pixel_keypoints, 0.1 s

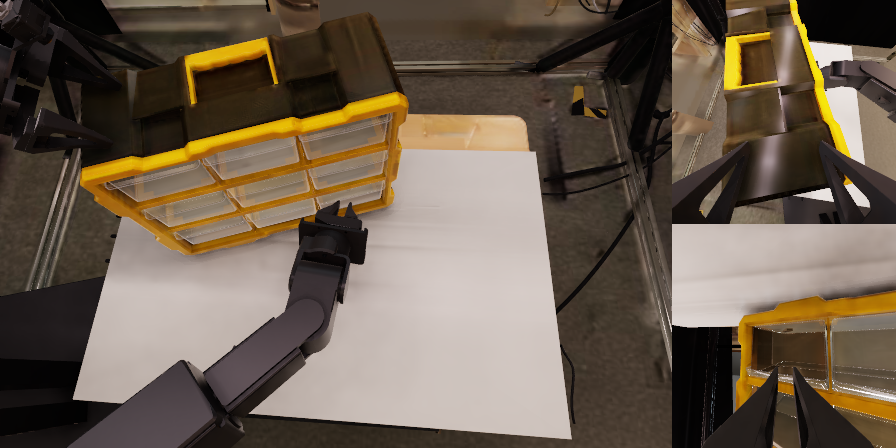R 12 -26 662, 21 -63 75, -98 -16 14, 17. L -272 -133 469, 72 20 66, 7 93 -36, 80. Camera 703, -7 -35 -93

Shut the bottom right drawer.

R491551496519479495495473496 L148270518270396520281287521
